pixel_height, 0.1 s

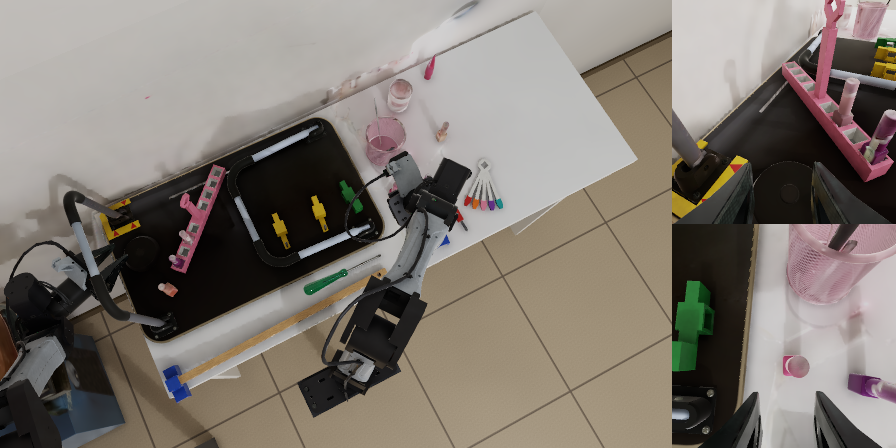R 140 1150 380, -26 83 49, 86 -3 51, 32. L -458 1150 245, 59 26 76, 79 0 -62, 36. Camera 1249, 0 97 26, 100 0 0

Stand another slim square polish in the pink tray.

R404192104500499503499 L115254099500500500501
